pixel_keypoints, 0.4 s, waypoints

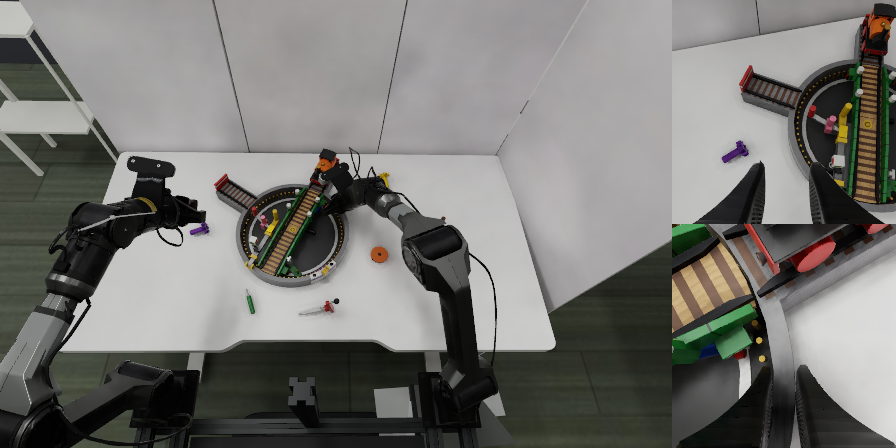R 3 -58 1077, -34 9 94, 81 -48 34, 12. L -293 -39 753, 14 -19 97, 98 18 -11, 23. Camera 939, 3 -51 -86

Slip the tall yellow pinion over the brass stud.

R530451510511464512517459507 L313485500362473499339467500
